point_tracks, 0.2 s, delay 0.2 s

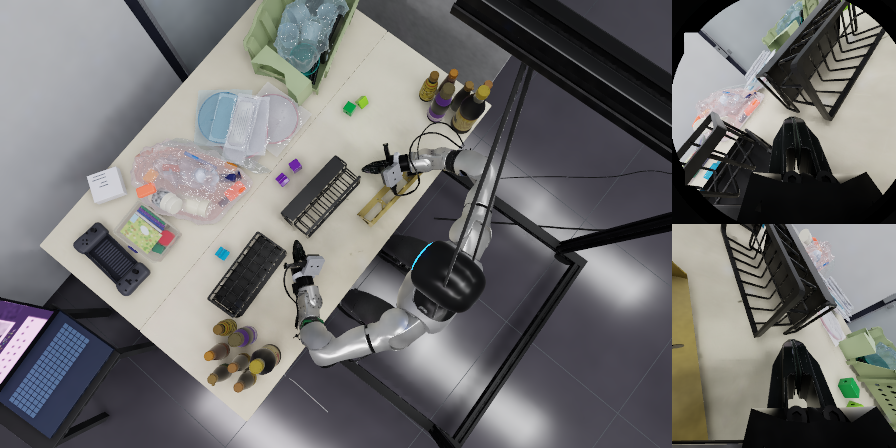R 86 -159 1403, -93 11 34, -28 -81 -51, 0. L -111 57 1373, -22 -90 37, 82 4 57, 0. Camera 1410, 0 -16 -99
0: (406.2, 163.0, 1.363)
1: (366.4, 172.3, 1.408)
2: (364.6, 166.3, 1.398)
10: (305.1, 284.0, 1.328)
11: (299.9, 244.0, 1.378)
12: (293.8, 243.9, 1.367)

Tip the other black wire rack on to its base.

0: (404.0, 164.2, 1.362)
1: (364.2, 173.4, 1.408)
2: (362.5, 167.4, 1.398)
10: (306.9, 281.6, 1.329)
11: (301.7, 241.7, 1.379)
12: (295.6, 241.6, 1.368)
